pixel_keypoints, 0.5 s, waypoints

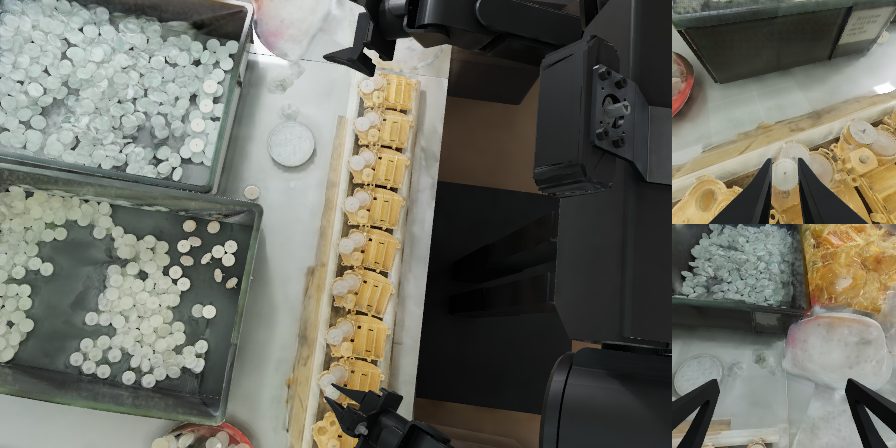R 2 -302 815, -80 -11 58, 17 -98 5, 99. L -1 268 842, -75 -32 58, 48 -87 13, 19. Base. Camera 931, 0 -19 -98

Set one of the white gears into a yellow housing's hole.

R570191500 L560816506504738504493768505 B500500500
